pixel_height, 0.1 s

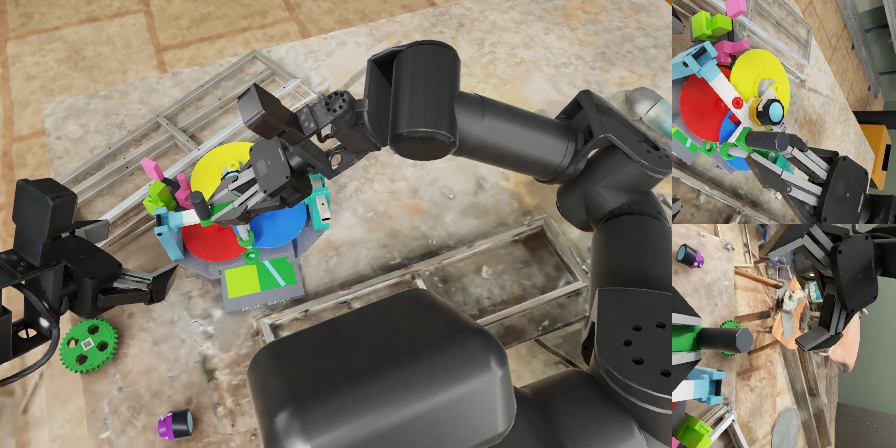R -151 560 361, -82 50 -28, -34 -2 94, 20. L -237 550 300, 43 58 69, 85 0 -53, 106. Camera 877, 0 86 52, 100 0 0

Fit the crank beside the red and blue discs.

R225211312500500499480 L148246327500500500501
